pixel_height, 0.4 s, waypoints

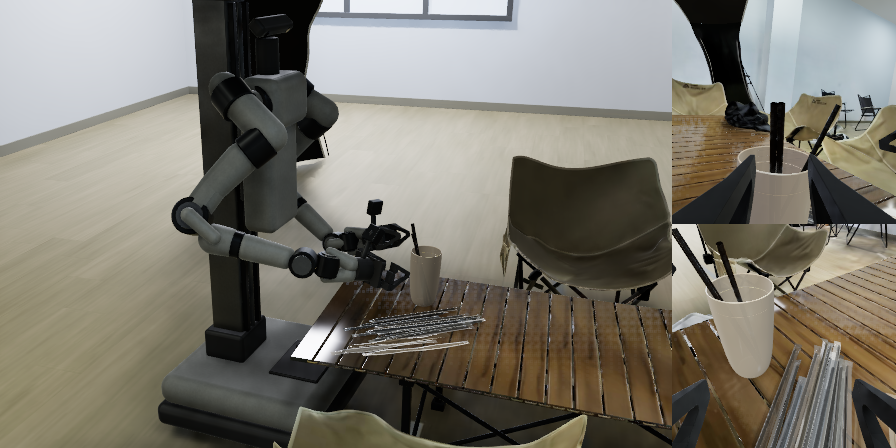R 144 716 1635, 79 25 57, 59 -1 -81, 89. L 182 701 1834, 64 -34 -68, -75 -10 -65, 34. Base. Camera 875, 0 34 94, 100 0 0

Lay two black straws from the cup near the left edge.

R394269159500500500500 L406236175504500498499 B500500500
